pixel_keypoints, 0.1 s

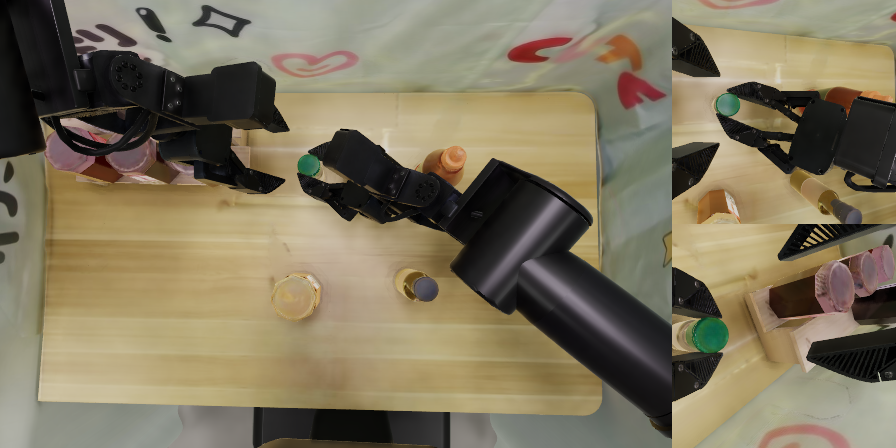R -35 -85 677, -63 -27 73, 45 -89 5, 32. L -77 -90 583, 49 10 87, -7 99 -7, 62. Camera 785, -4 -7 -100

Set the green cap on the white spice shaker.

R531442508474426508481409506 L374359500438441500444353500
